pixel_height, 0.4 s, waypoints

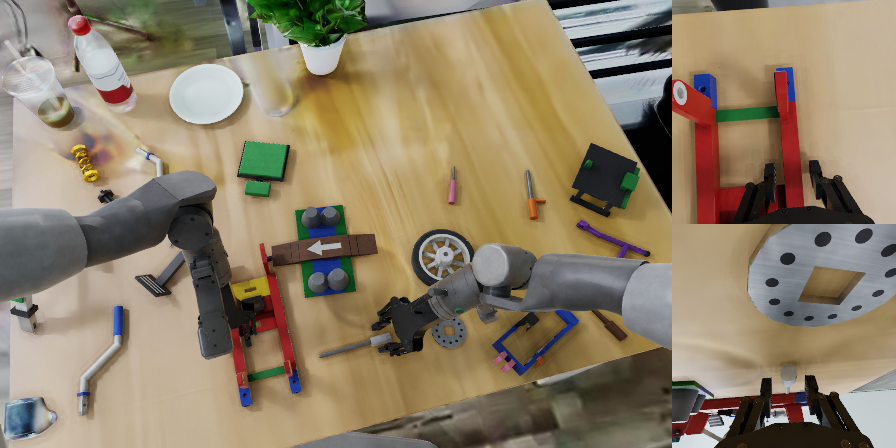R 77 858 200, -58 79 -18, 26 -3 -97, 31. L -165 862 193, 13 87 -48, -97 0 -25, 33. Camera 878, 0 90 43, 100 0 0

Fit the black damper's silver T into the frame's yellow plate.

R404325061500500500501 L228321060500500500501
